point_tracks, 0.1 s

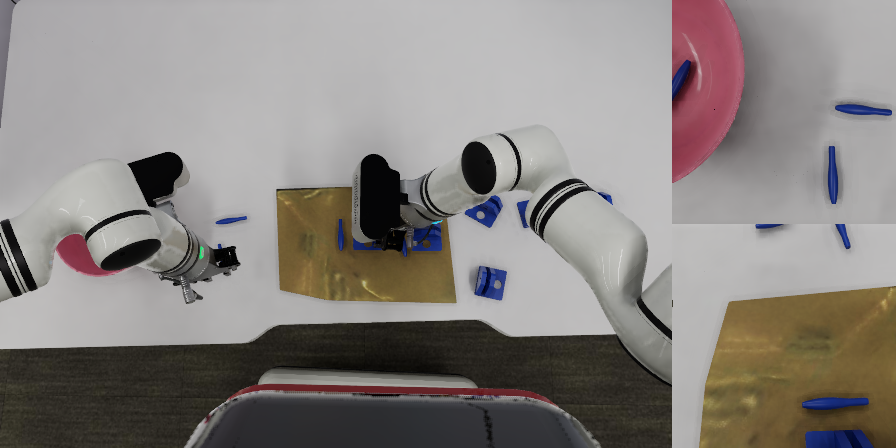R 61 3 848, -31 19 93, 1 -98 20, 28. L -168 66 794, 5 21 98, 95 -31 2, 23. Camera 861, -5 -21 -98
0: (412.1, 208.8, 0.736)
1: (377.1, 242.1, 0.843)
2: (377.0, 210.8, 0.852)
10: (189.7, 258.3, 0.677)
11: (229.9, 266.7, 0.795)
12: (200.6, 276.1, 0.794)

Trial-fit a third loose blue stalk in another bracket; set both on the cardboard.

0: (412.7, 210.3, 0.736)
1: (378.0, 243.2, 0.843)
2: (377.8, 212.4, 0.853)
10: (189.8, 258.3, 0.677)
11: (230.0, 266.6, 0.795)
12: (200.6, 276.1, 0.794)
